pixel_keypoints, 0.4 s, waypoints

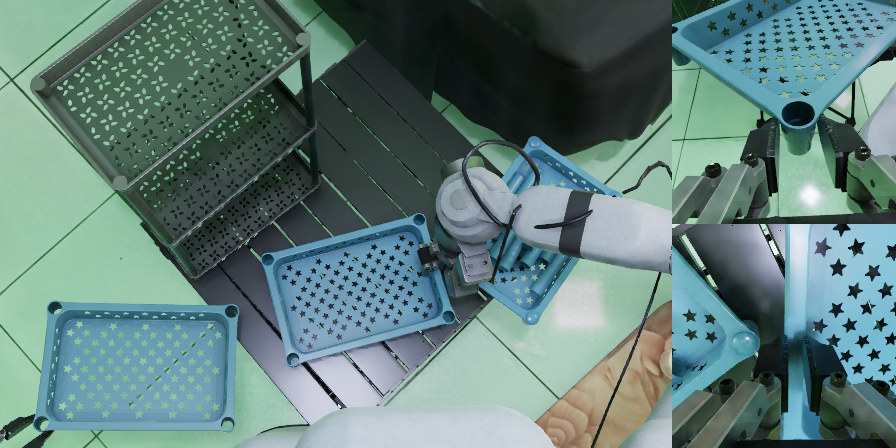R 160 70 1293, -9 29 95, -96 23 -16, 12. L -411 282 1114, 55 -37 75, 71 69 -18, 24. Camera 1340, 0 -24 -97

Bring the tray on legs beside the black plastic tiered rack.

R614536502603563501591567503 L139868500215807502205791498
